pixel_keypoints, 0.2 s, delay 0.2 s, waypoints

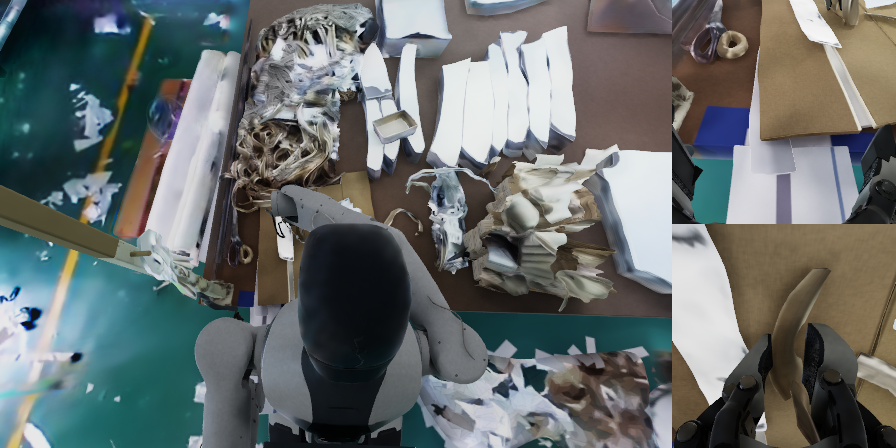R -134 -4 1209, 0 23 97, 100 -8 1, 23. L -247 280 1063, 3 -87 48, 100 3 -2, 121. Camera 1166, -1 -33 -94

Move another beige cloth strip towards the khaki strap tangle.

R460472428461487436466487435 L418689500445631500402629500
